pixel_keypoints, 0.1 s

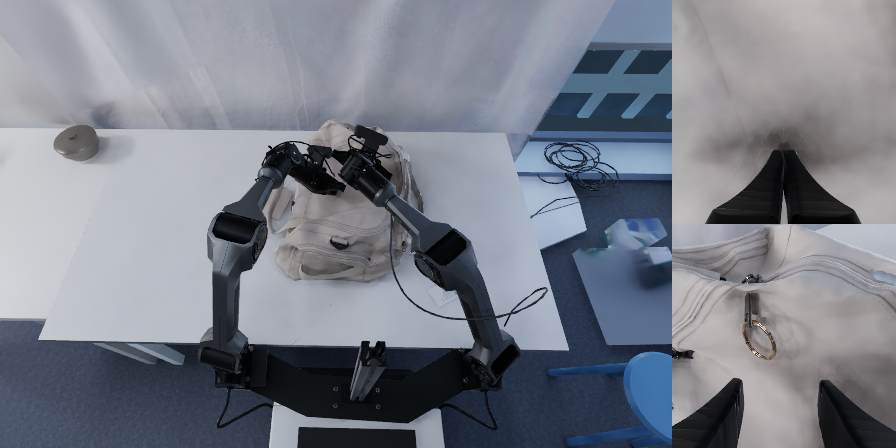R 79 -169 993, 16 -23 96, 92 39 -6, 41. L -9 -92 1030, 52 30 80, 77 23 -59, 0. Camera 945, -1 -51 -86

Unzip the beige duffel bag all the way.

R526404489517388487540404491 L473431514499458513493456513
